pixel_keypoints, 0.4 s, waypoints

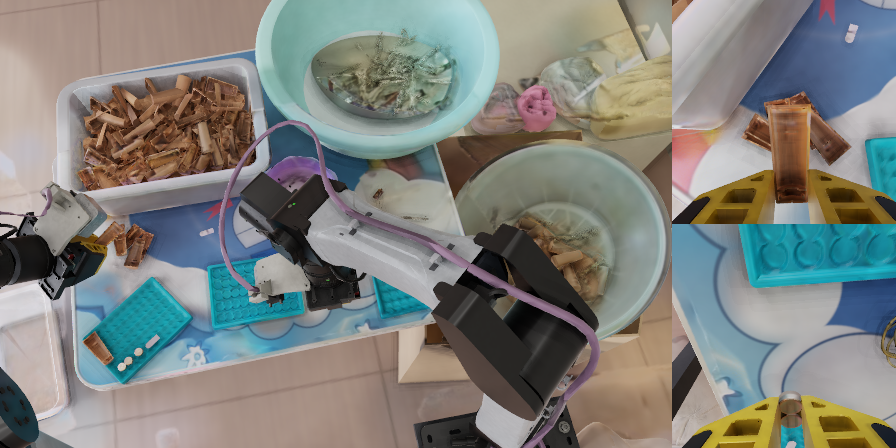R -1 87 834, 11 38 92, -16 -91 39, 10. L -338 32 841, 46 -11 88, 69 67 -28, 16. Camera 857, 0 -38 -92

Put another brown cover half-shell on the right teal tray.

R536567498542618500539594497 L181555501267545501254523499
